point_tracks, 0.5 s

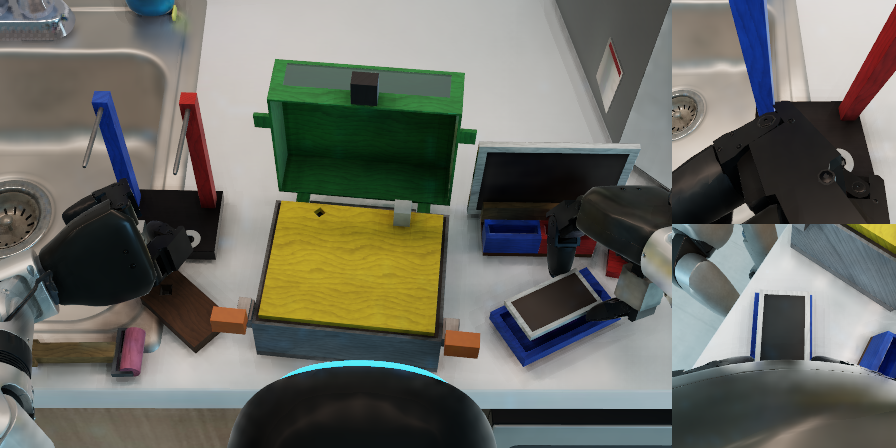R 213 58 841, -44 70 56, -48 -71 51, 40, tips -43 58 122, -41 106 117, -61 44 48. L -189 5 902, 5 -18 98, 100 3 -5, 21, tips 38 73 121, 39 99 116, 60 45 48. Camera 757, -2 -59 -81
0: (662.1, 192.7, 0.774)
1: (597.6, 315.8, 0.826)
2: (555.8, 264.9, 0.857)
3: (-0.043, 0.058, 0.122)
4: (-0.041, 0.106, 0.117)
5: (-0.061, 0.044, 0.048)
10: (100.2, 256.9, 0.784)
11: (159.0, 230.2, 0.901)
12: (116.2, 229.0, 0.903)
13: (0.038, 0.073, 0.121)
14: (0.039, 0.099, 0.116)
15: (0.060, 0.045, 0.048)

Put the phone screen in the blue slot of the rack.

0: (664.0, 180.9, 0.764)
1: (595.1, 301.2, 0.819)
2: (561.8, 261.5, 0.843)
4: (-0.041, 0.107, 0.117)
10: (93.4, 253.1, 0.765)
11: (157.1, 226.4, 0.882)
12: (107.7, 224.9, 0.884)
13: (0.038, 0.074, 0.121)
